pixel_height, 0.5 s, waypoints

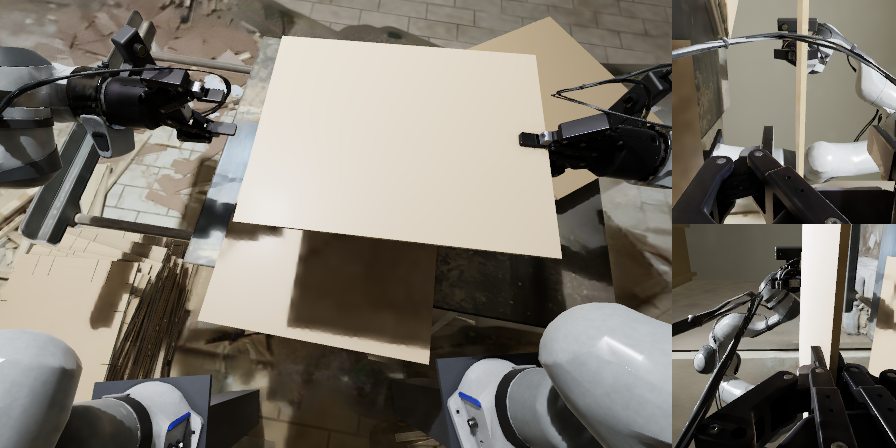R 296 421 309, -99 1 13, 1 100 -1, 6. L -155 431 357, 99 0 -12, 0 -100 0, 70. Camera 676, 3 92 38, 100 -3 0

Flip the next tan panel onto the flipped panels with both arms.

R525140261500499502494 L227114245500500500501
